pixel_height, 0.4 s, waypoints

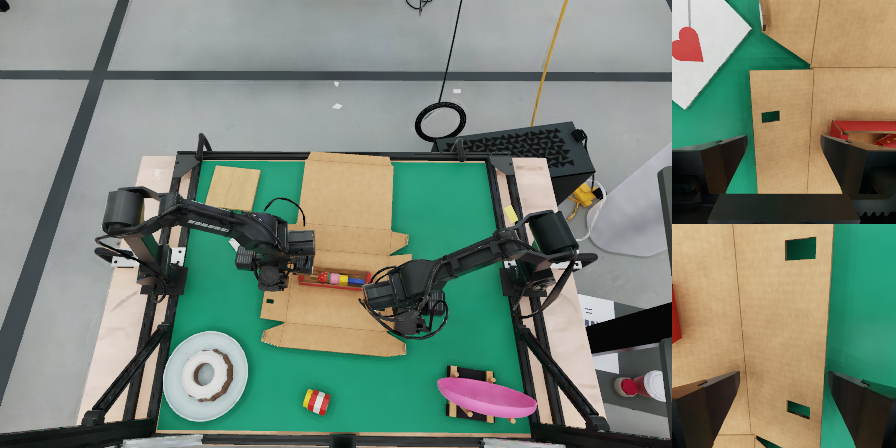R 154 993 214, 0 100 1, 99 0 -10, 70. L -154 978 308, 0 100 1, 100 0 -9, 74. Camera 1012, -1 91 40, 100 1 0

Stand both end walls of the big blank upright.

R400305016500500500489 L280270017500500500499
